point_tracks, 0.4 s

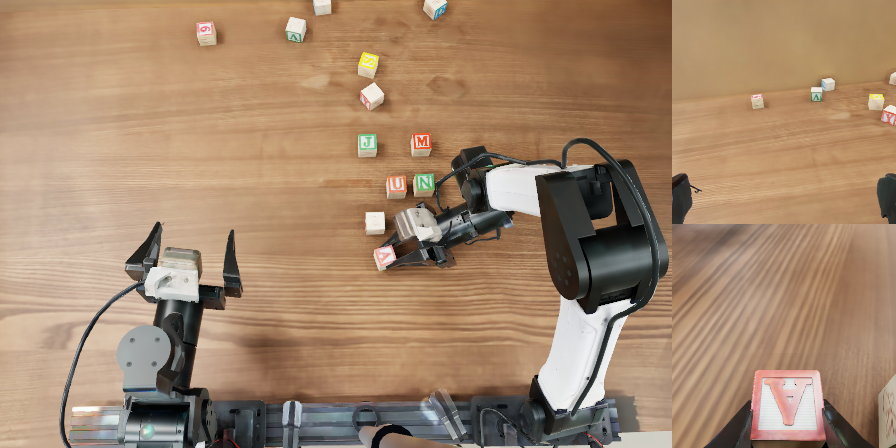R 87 52 912, -85 41 33, -30 -90 32, 29. L -188 15 754, 9 -92 38, 99 11 4, 94. Camera 902, 0 -31 -95
0: (458.5, 225.7, 0.872)
1: (395.0, 270.1, 0.904)
2: (384.7, 242.3, 0.920)
10: (176.8, 324.7, 0.708)
11: (237.7, 240.5, 0.756)
12: (151.6, 230.8, 0.752)

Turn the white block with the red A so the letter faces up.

0: (458.5, 224.8, 0.872)
1: (391.1, 260.1, 0.907)
2: (387.1, 248.7, 0.913)
10: (176.8, 324.7, 0.708)
11: (237.7, 240.5, 0.755)
12: (151.6, 230.7, 0.751)
